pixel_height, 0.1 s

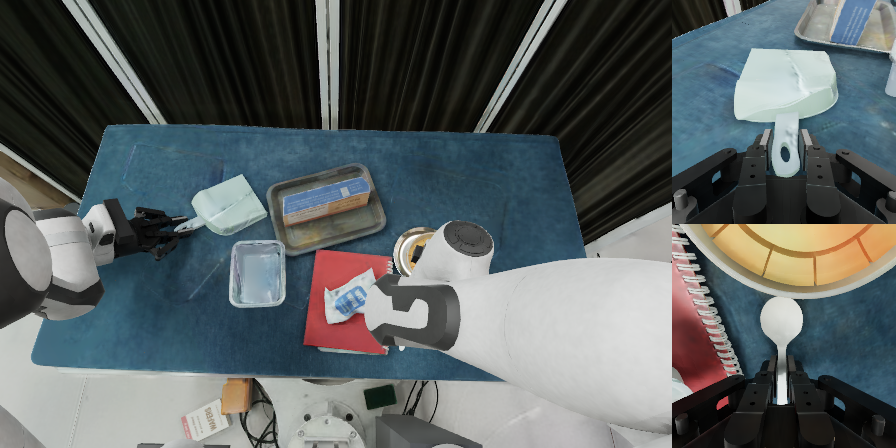R 168 820 122, -7 98 -19, 94 0 -33, 8. L -342 821 327, 69 57 44, 53 0 -85, 25. Camera 843, 1 93 38, 100 -1 0

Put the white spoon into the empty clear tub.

R411318023500500499492 L182227021500500500475
